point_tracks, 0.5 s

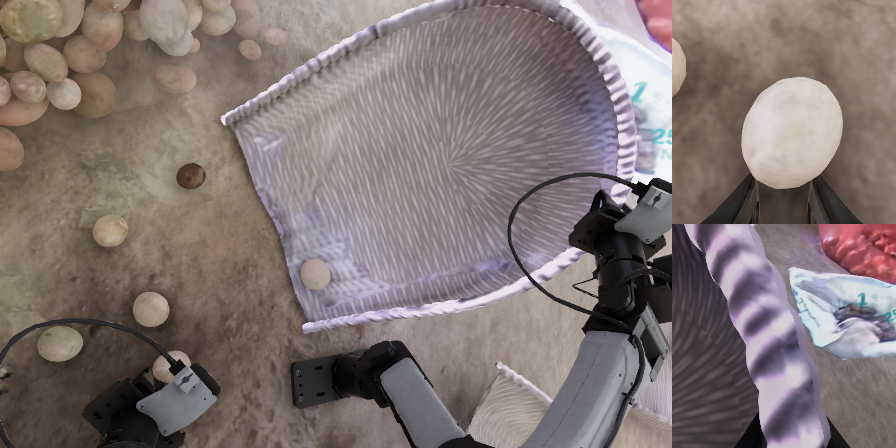R 395 -33 753, 23 -68 70, 93 37 6, 21. L -238 205 668, -11 -30 95, 56 77 31, 25. Camera 721, 58 -14 -80
0: (620.0, 261.5, 0.670)
1: (594.8, 195.9, 0.752)
2: (620.2, 206.6, 0.755)
10: (125.8, 449.1, 0.554)
11: (163.2, 394.5, 0.675)
12: (139.8, 370.8, 0.661)

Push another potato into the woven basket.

0: (614.4, 263.9, 0.673)
1: (594.7, 203.2, 0.759)
2: (607.1, 208.1, 0.760)
10: (176.9, 394.8, 0.592)
11: (203.8, 367.0, 0.714)
12: (188.4, 339.8, 0.706)
